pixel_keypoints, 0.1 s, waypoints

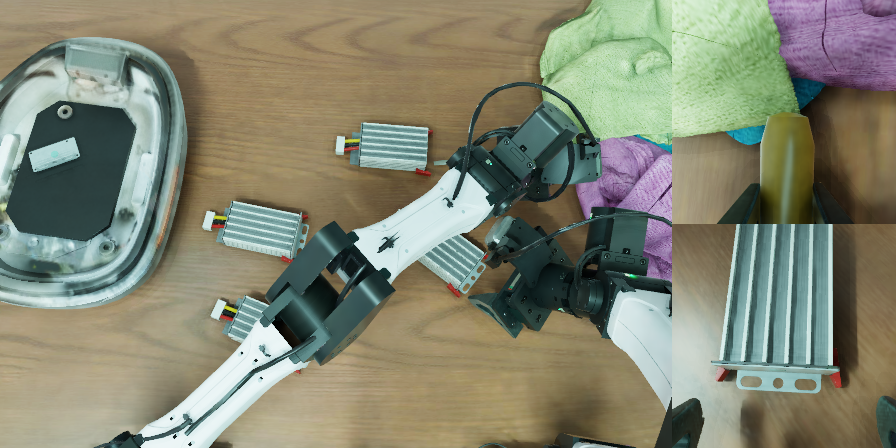R 213 69 899, -54 -8 84, 59 -75 30, 83. L 296 -103 978, 50 -25 83, 14 97 21, 23. Camera 906, 1 -33 -94

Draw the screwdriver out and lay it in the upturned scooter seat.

R729597500635622499676531501 L690406454718399455715360455
